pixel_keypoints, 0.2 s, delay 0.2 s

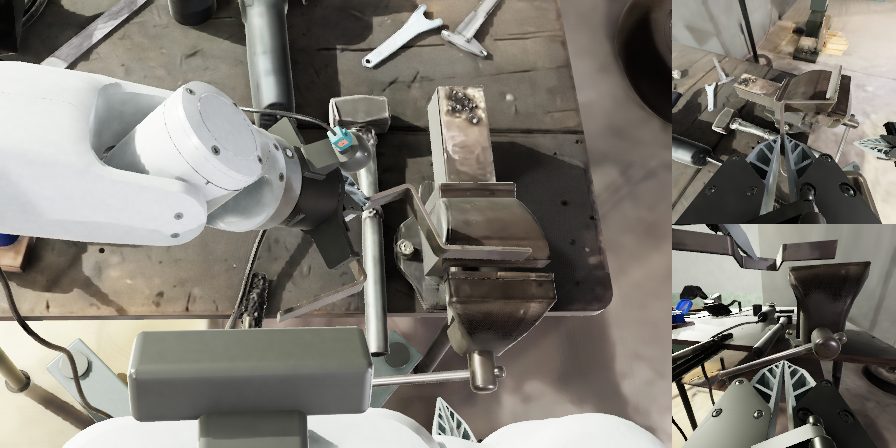R 115 200 811, -22 -84 49, 97 -14 20, 0. L 21 -19 723, 52 6 85, 41 86 -31, 5. Camera 847, 12 -39 -91

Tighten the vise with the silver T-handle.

R656898537613777534630773534 L451453500526484501517458499
